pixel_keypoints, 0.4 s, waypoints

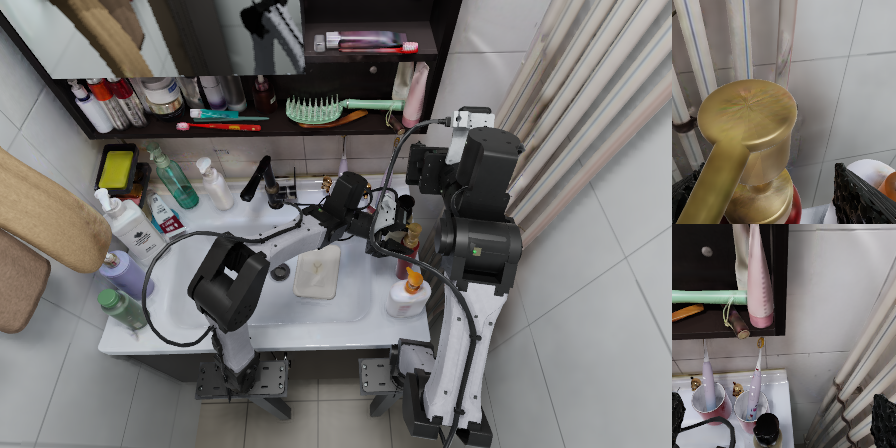R 183 -121 619, 7 -59 80, 100 6 -4, 94. L 165 37 853, 94 30 17, -18 84 -51, 56. Camera 946, -1 -53 -85

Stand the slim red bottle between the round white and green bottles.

R625447500576388500645393500 L526502507574547509575500512
